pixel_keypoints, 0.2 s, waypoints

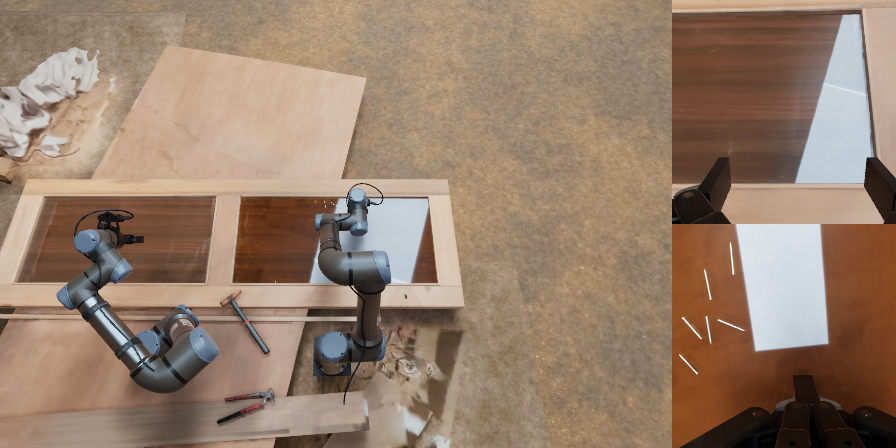R 86 23 2184, -1 46 89, 93 34 -16, 1. L -794 56 1740, -1 -1 100, 100 1 1, 87. Camera 1977, 1 -45 -89

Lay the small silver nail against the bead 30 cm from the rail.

R519487493517504493519505494
